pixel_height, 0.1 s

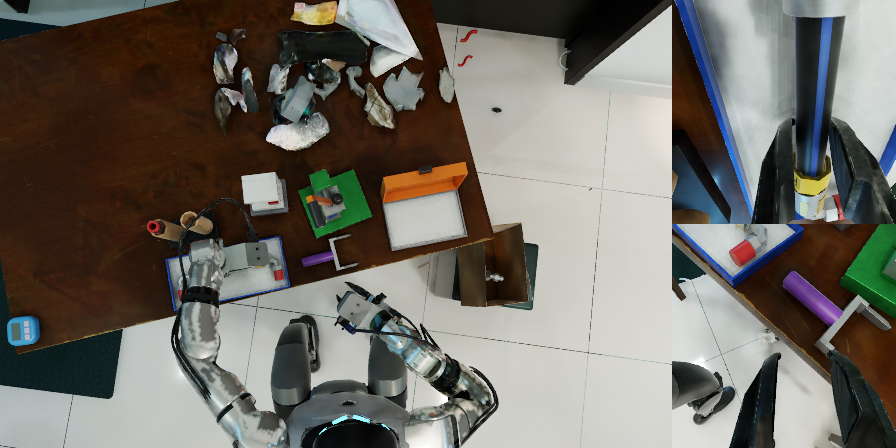R 18 1110 -28, -64 55 53, 58 -11 81, 28. L -249 1170 19, 0 99 -14, 20 -14 -97, 18. Camera 1189, 0 99 10, 100 0 0

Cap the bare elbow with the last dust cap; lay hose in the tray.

R344292079500500500499 L224270017499500499513
